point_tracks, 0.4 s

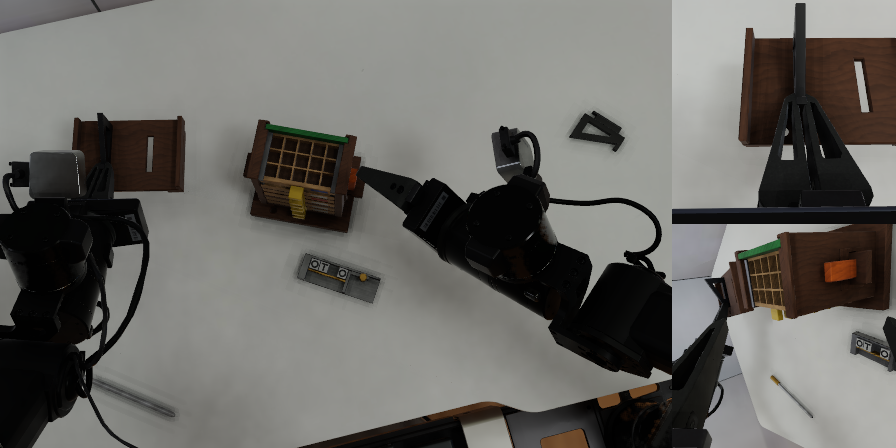R 57 -27 709, -65 -40 65, 54 37 76, 96. L -244 -53 759, -2 -72 69, 100 -2 0, 6. Camera 839, 0 -20 -98
0: (489.9, 248.8, 0.632)
1: (363.9, 171.7, 0.665)
2: (420.4, 218.6, 0.753)
10: (76.4, 260.3, 0.675)
11: (115.3, 173.3, 0.759)
12: (90.8, 173.8, 0.759)

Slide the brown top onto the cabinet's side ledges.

0: (489.9, 248.8, 0.632)
1: (363.8, 171.7, 0.665)
2: (420.6, 218.8, 0.754)
10: (101.1, 297.4, 0.601)
11: (145.5, 192.4, 0.679)
12: (124.3, 191.4, 0.679)
